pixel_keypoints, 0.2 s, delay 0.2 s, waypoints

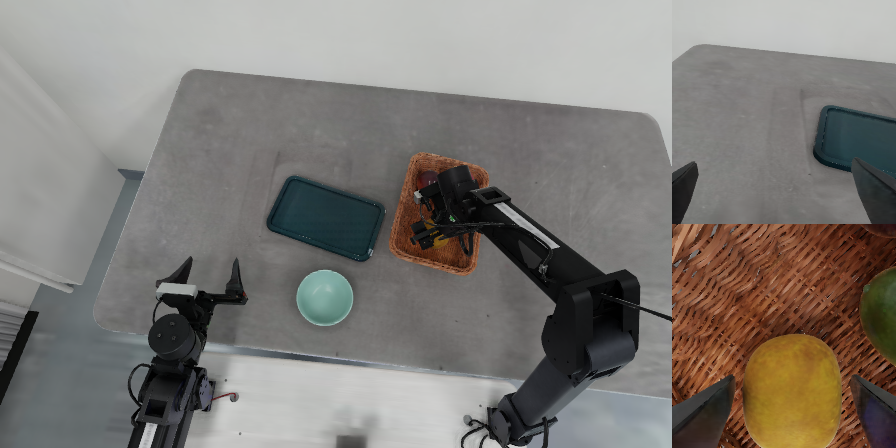R 232 16 864, -7 19 98, 91 -40 14, 68. L -247 80 740, 8 -79 60, 100 3 -9, 91. Camera 839, 2 -41 -91

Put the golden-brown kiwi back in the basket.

R626479437586510445623484447 L359644500
